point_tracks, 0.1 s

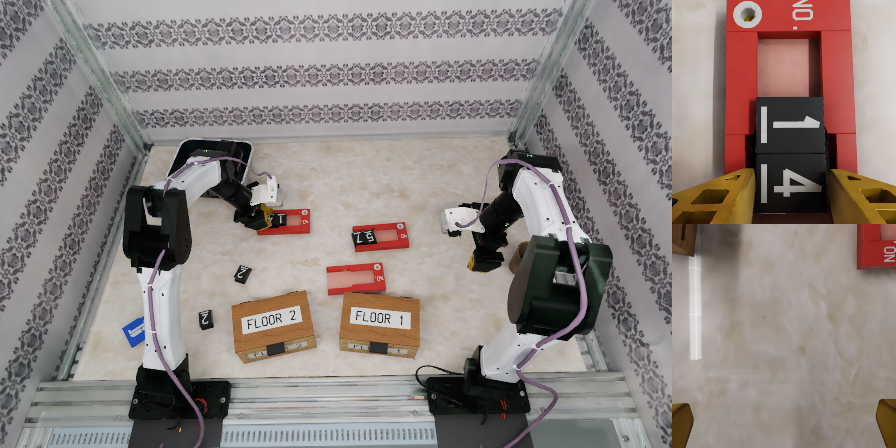R 284 48 874, -29 55 78, -7 -83 56, 88. L -178 -17 1058, 54 46 71, 2 83 -56, 33. Camera 893, -3 -56 -83
0: (501.2, 214.5, 0.780)
1: (473.6, 268.1, 0.844)
2: (461.2, 225.3, 0.903)
10: (235.4, 194.0, 0.973)
11: (267.2, 226.1, 1.043)
12: (268.7, 209.4, 1.073)

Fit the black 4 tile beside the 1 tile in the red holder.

0: (501.2, 214.5, 0.779)
1: (473.6, 268.1, 0.843)
2: (461.2, 225.3, 0.903)
10: (235.4, 194.1, 0.973)
11: (267.0, 228.3, 1.039)
12: (268.9, 207.5, 1.077)
